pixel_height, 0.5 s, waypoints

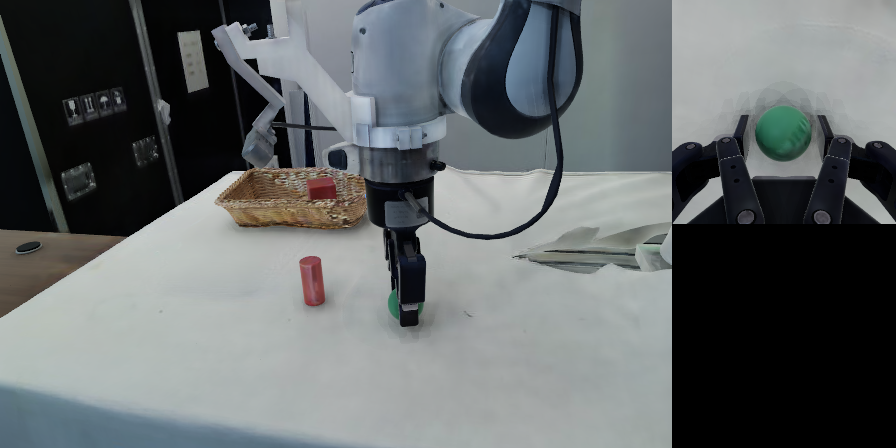R 54 332 532, -1 100 0, -5 0 100, 56. Camera 352, -3 38 92, 100 9 0

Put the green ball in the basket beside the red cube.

R406304021499500500447
